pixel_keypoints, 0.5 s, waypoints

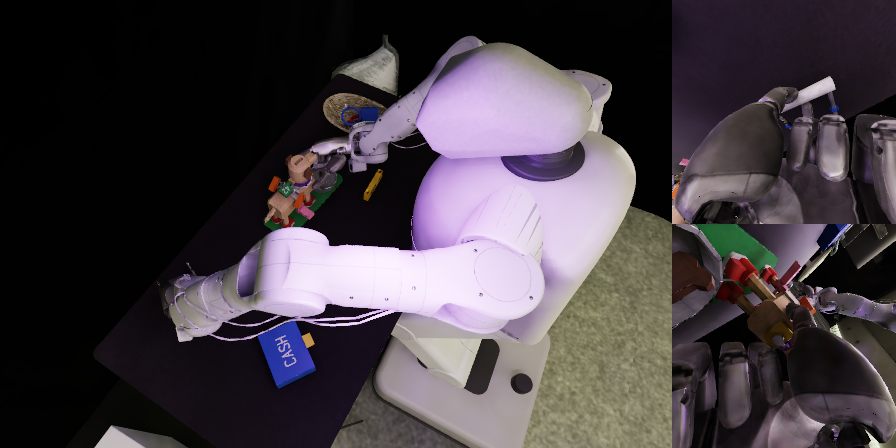R -82 -125 1182, -53 85 8, 80 52 -29, 55, tips -54 -63 202, -53 -132 202, -25 -77 96, -5 -81 91, 14 -87 80. L -354 206 1038, -13 62 77, -82 -51 27, 15, tips -39 84 193, -40 108 194, -22 72 103, -2 75 100, 16 82 87. Camera 1045, 0 -51 -86

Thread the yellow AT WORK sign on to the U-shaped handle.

R497370498461412502490437495t494514499i494488499m500500500r500500500 L352586500355619498362627501t500499500
